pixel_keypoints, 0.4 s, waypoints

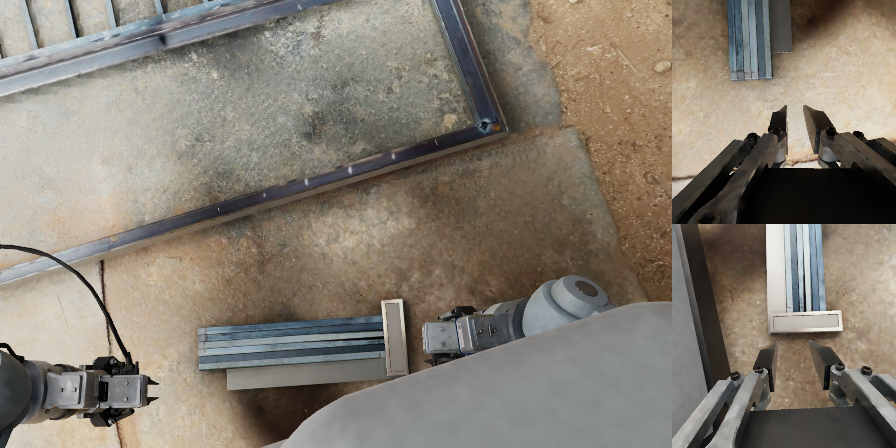R 137 183 1076, -42 25 87, -8 -97 23, 35. L -270 247 1074, 42 20 89, 3 97 -23, 18. Camera 1181, 0 -23 -97

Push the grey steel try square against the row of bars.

done
